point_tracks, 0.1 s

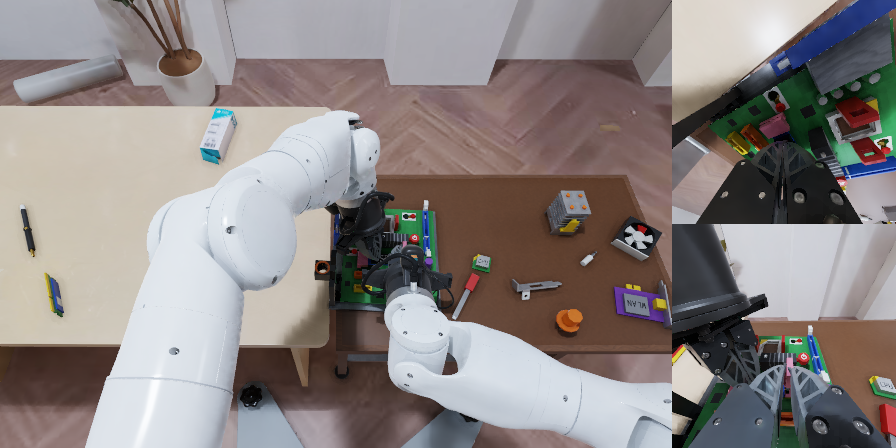R 125 53 824, 5 -49 87, 100 4 -3, 6. L 75 56 858, 25 68 69, 56 -68 48, 0. Camera 814, 0 -51 -86
0: (410.6, 293.5, 0.719)
1: (396.9, 252.4, 0.824)
2: (411.3, 253.0, 0.823)
10: (361.9, 209.2, 0.776)
11: (377.8, 249.8, 0.863)
12: (372.5, 257.2, 0.853)

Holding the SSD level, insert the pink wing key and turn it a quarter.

0: (409.4, 293.2, 0.720)
1: (397.5, 252.1, 0.825)
2: (408.4, 252.6, 0.824)
10: (361.9, 209.1, 0.776)
11: (377.9, 249.8, 0.863)
12: (372.5, 257.2, 0.853)
